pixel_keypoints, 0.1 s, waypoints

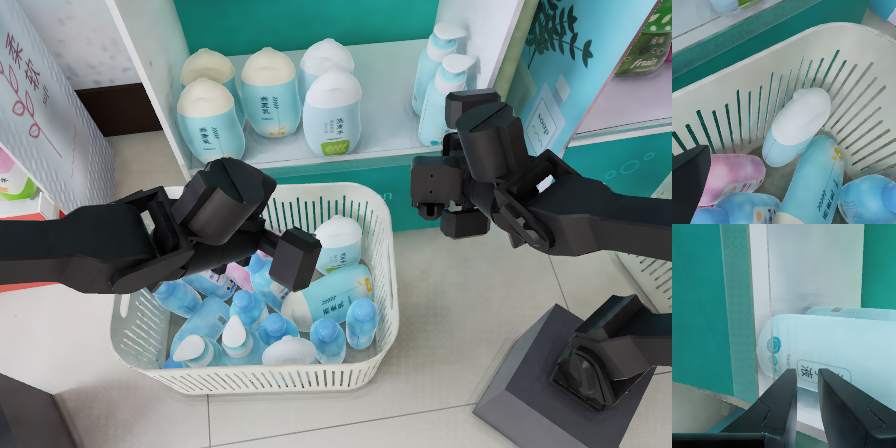R 152 -101 748, -20 -43 88, -5 -89 -45, 10. L -70 1 698, 48 -14 86, 82 42 -39, 86. Camera 887, 0 -46 -89

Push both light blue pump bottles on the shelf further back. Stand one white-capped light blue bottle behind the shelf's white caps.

R650443526615405520615384526 L432547622510535614444504605
